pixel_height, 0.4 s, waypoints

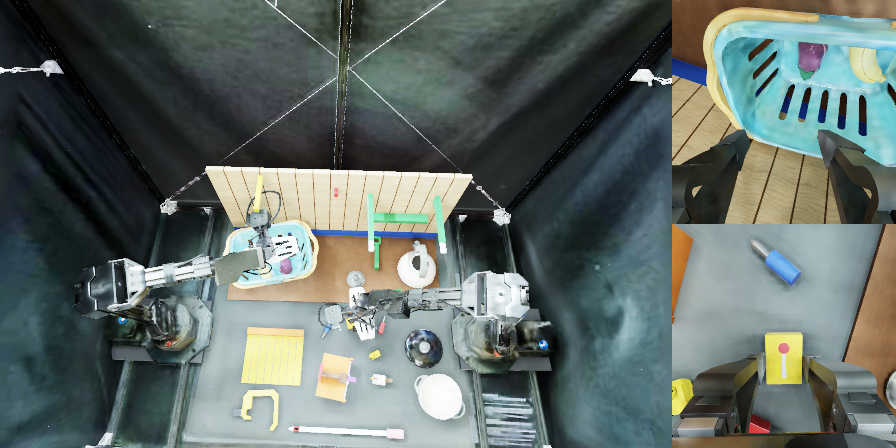R 89 1209 254, -20 98 -4, -19 0 98, 34. L -133 1036 419, 14 87 48, -95 25 -18, 56. Camera 1228, 2 90 44, 100 -2 0

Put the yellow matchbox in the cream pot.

R356321030500500501466 L281251191
